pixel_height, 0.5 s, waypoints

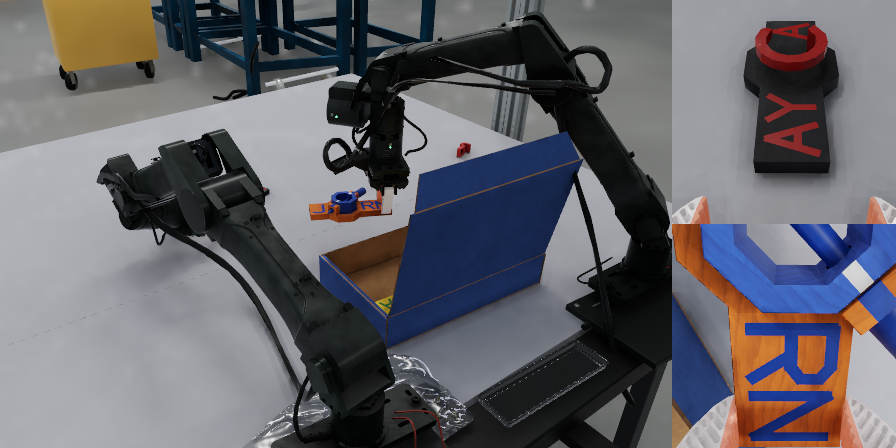R 84 536 977, 0 100 0, -14 0 99, 39. L -258 591 1043, 47 42 78, 85 1 -52, 63. Camera 625, 0 51 86, 100 0 0

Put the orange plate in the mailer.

R409218112499465500489 L205211035500500500499
